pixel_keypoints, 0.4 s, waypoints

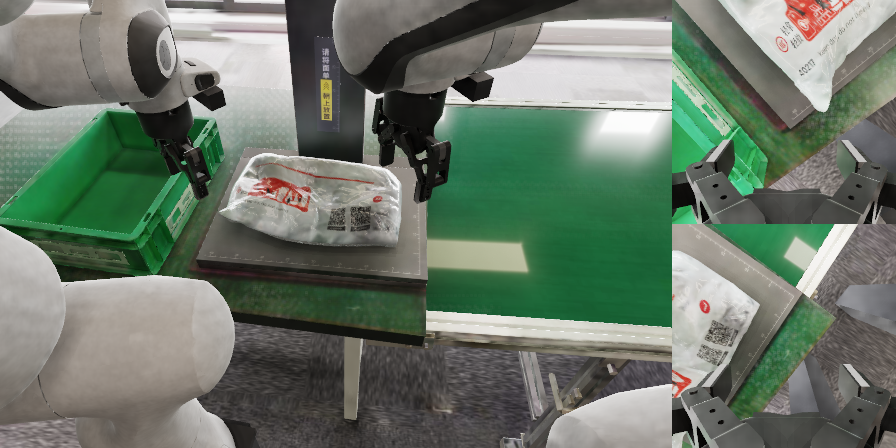R 97 -66 618, 1 70 71, 45 64 -63, 85. L -250 -72 726, 2 70 72, 68 52 -52, 81. Camera 671, -1 -69 -72

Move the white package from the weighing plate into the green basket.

R675330431632415445671485436 L372343514411452520366418506
